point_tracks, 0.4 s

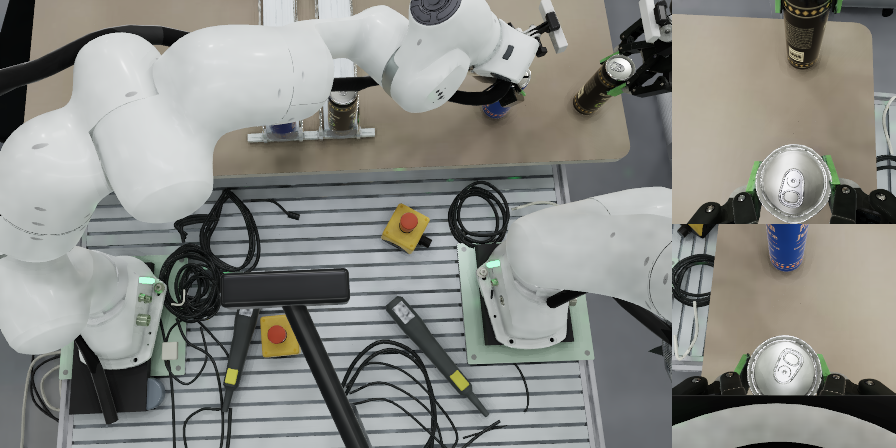R 495 -266 968, -49 23 84, -7 -97 23, 54. L 320 -257 970, 56 7 83, 21 95 -22, 52. Camera 992, 1 -23 -97
0: (679.3, 41.5, 0.867)
1: (614.8, 94.8, 0.960)
2: (607.0, 57.6, 0.976)
10: (492.0, 59.9, 0.870)
11: (519.0, 99.2, 0.962)
12: (507.5, 63.6, 0.978)

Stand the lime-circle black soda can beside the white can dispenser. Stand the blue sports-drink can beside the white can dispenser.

0: (687.3, 32.3, 0.842)
1: (618.1, 77.7, 0.939)
2: (614.3, 59.9, 0.947)
10: (487.9, 38.2, 0.820)
11: (513.3, 71.5, 0.916)
12: (507.8, 54.7, 0.923)
